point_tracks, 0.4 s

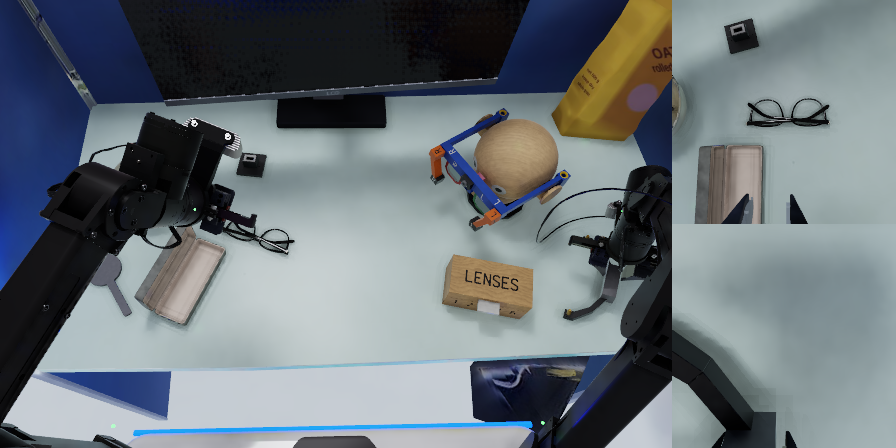R 504 90 893, 22 54 81, 88 25 -41, 27. L -172 -31 690, 14 -5 99, 93 35 -11, 19. Camera 864, 0 -46 -89
0: (631.5, 239.8, 0.795)
1: (599.7, 270.0, 0.902)
2: (628.6, 277.7, 0.883)
10: (173.2, 202.6, 0.572)
11: (225.8, 206.8, 0.688)
12: (200.5, 197.2, 0.693)

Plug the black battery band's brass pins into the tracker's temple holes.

0: (630.9, 239.7, 0.796)
1: (607.7, 272.1, 0.898)
2: (619.9, 275.2, 0.889)
10: (173.1, 202.5, 0.572)
11: (225.6, 206.8, 0.688)
12: (200.7, 197.2, 0.693)
